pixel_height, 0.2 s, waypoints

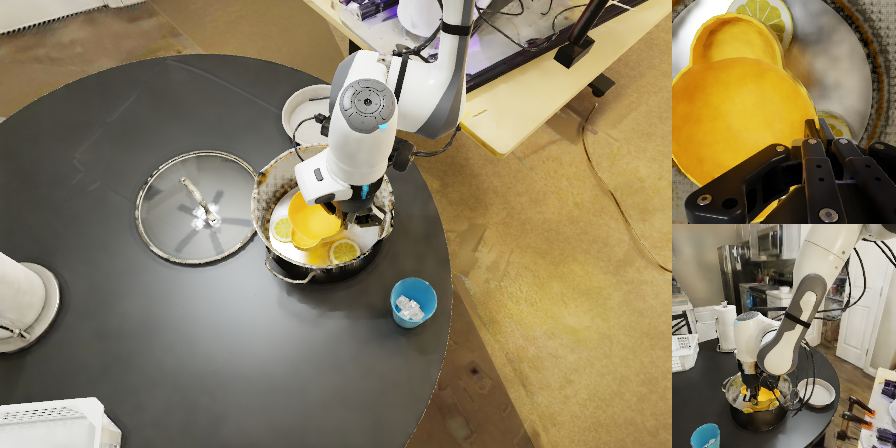R 16 835 414, -6 100 3, 91 7 -41, 5. Camera 904, 0 90 44, 100 0 0

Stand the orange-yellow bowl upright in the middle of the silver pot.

R347221070500500500495
